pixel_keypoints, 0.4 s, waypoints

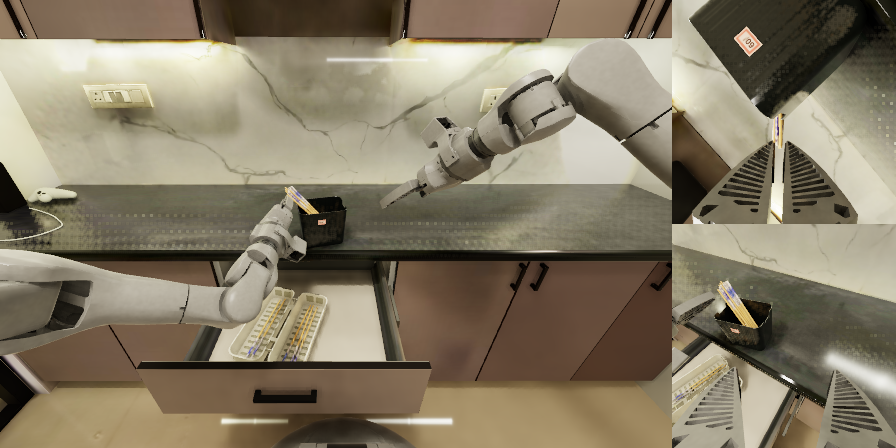R 173 -65 690, -34 31 89, 88 -24 42, 119. L -150 -69 820, 4 -53 85, -66 62 42, 12. Base. Camera 503, 0 -87 -50

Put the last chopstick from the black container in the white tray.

R599429500546471500588454500 L443497507450470504454463509 B500500500
